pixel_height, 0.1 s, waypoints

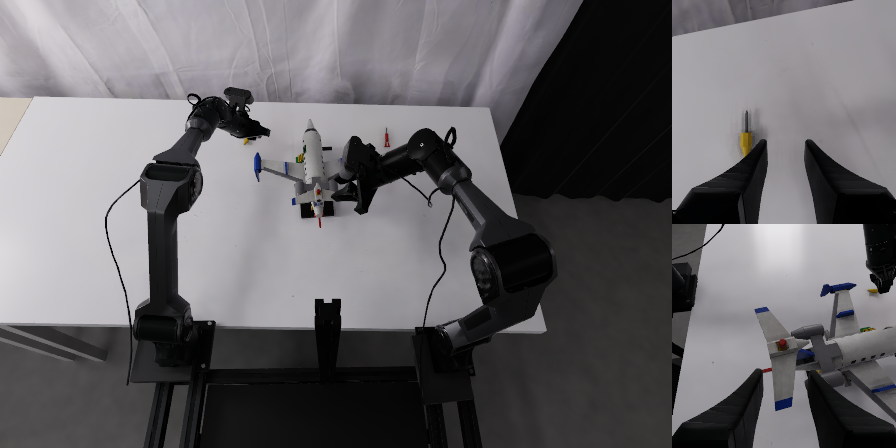R 24 678 475, -71 70 11, 15 0 99, 38. L -222 846 786, 26 83 49, 94 -9 -34, 31. Camera 918, 2 87 49, 100 -2 0

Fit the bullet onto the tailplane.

R340188241500500500501 L247131066498498505499
